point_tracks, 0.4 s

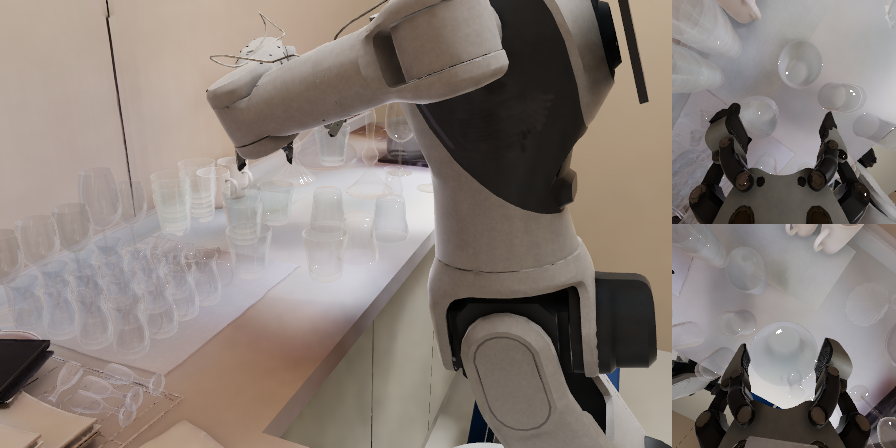R -17 -225 1491, -49 84 23, -14 -33 93, 93. L -152 -131 1324, -12 63 77, 97 -9 23, 98. Camera 509, -1 -94 -35
0: (353.8, 86.5, 1.463)
1: (331.9, 135.5, 1.438)
2: (326.0, 126.5, 1.543)
10: (267.2, 120.0, 1.232)
11: (292.3, 160.9, 1.338)
12: (237.3, 164.4, 1.311)

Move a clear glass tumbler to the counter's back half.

0: (337.1, 95.1, 1.478)
1: (315.4, 142.9, 1.468)
2: (311.1, 135.4, 1.544)
10: (291.0, 122.4, 1.252)
11: (316.8, 163.5, 1.351)
12: (264.1, 165.5, 1.337)
